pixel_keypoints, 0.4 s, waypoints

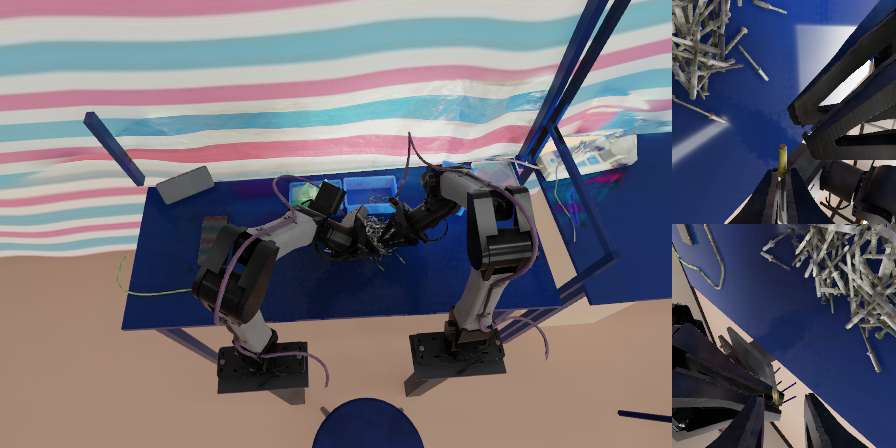R 121 43 969, -75 52 41, 64 41 65, 20. L 91 69 960, 79 37 48, 60 -34 -73, 4. Camera 973, -2 -48 -88

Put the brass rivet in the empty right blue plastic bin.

R583494505539528505546536500 L498516500539541503535543497
